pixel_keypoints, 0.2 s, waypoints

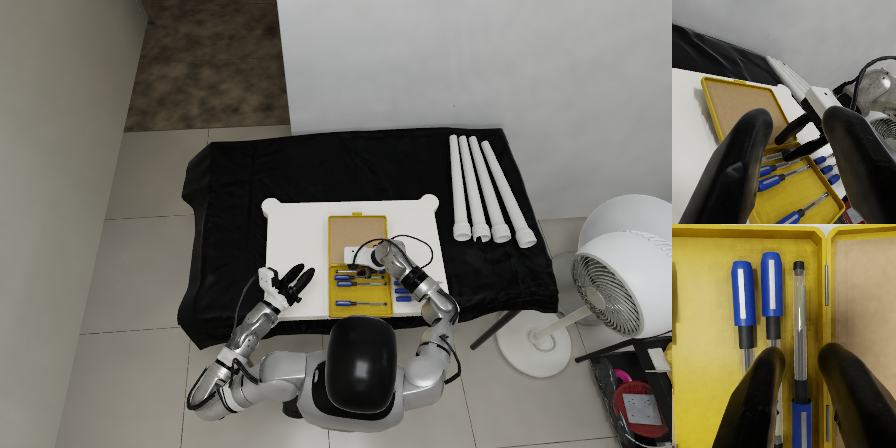R 65 126 1155, -44 35 82, 0 -92 39, 18. L -75 113 1015, 63 -68 39, 65 18 -74, 28. Camera 1155, 2 -48 -88

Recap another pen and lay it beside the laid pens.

R544549505523575506523560503 L437622500477573497463563503
